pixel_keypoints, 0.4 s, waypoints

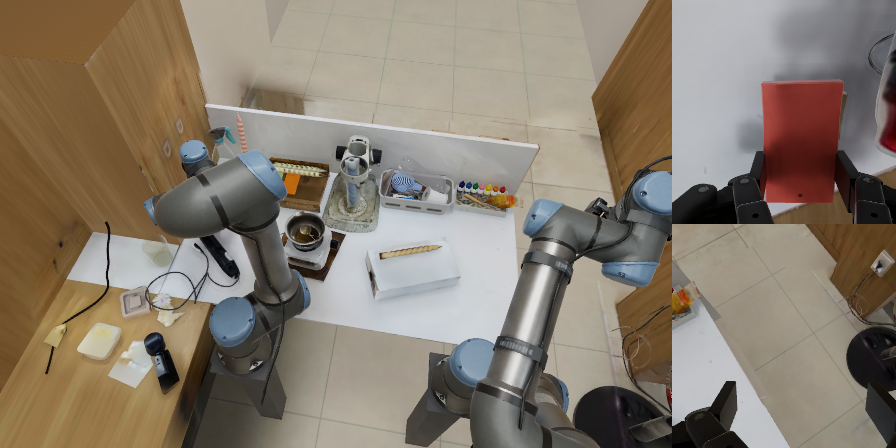R 640 14 1023, 32 21 92, 73 57 -38, 88. L -425 -44 1501, -9 52 85, -59 66 -46, 48. Camera 1265, 0 -57 -82

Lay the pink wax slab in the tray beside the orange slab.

R791492500753489501801530499 L411426497412458507420455491
